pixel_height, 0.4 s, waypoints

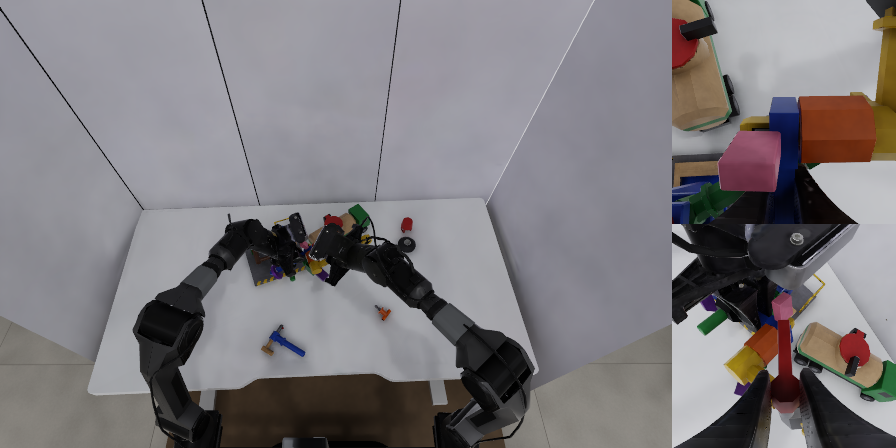R -20 783 451, -49 71 51, 44 -31 84, 15. L -101 893 499, 48 85 20, 31 4 -95, 10. Camera 1071, 0 83 56, 100 1 0

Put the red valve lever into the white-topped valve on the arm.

R324248288502496496485 L299256179500503500490
